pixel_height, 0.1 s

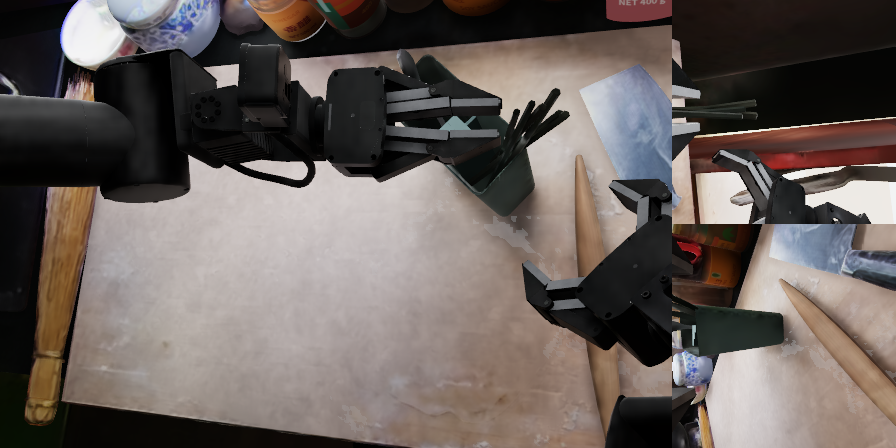R -25 561 140, -48 64 59, -77 1 -64, 82. L -88 525 229, 98 15 -8, -10 11 -99, 19. Camera 735, -36 89 27, 93 37 0

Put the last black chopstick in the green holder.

R577234174500500500501 L469122213500500500501
